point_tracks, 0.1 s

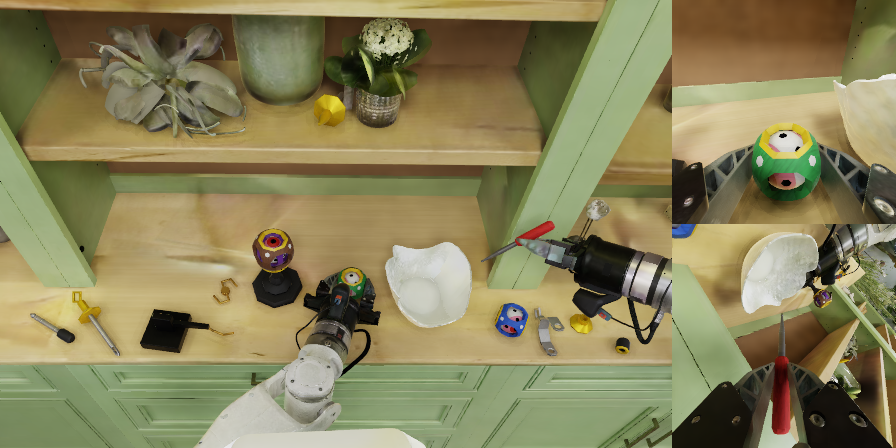R 320 22 864, -75 -29 60, -63 2 -78, 16. L 34 116 1062, 26 -54 80, 96 23 -16, 54. Camera 909, 2 -65 -76
0: (605.6, 261.2, 0.793)
1: (532.5, 236.9, 0.878)
2: (525.2, 237.8, 0.850)
10: (337.7, 321.4, 0.966)
11: (370.5, 285.4, 1.056)
12: (335.3, 276.5, 1.068)

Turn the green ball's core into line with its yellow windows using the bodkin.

0: (605.3, 262.3, 0.795)
1: (530.9, 238.7, 0.875)
2: (526.8, 239.2, 0.860)
10: (337.6, 319.1, 0.959)
11: (369.3, 282.8, 1.050)
12: (336.6, 274.6, 1.061)
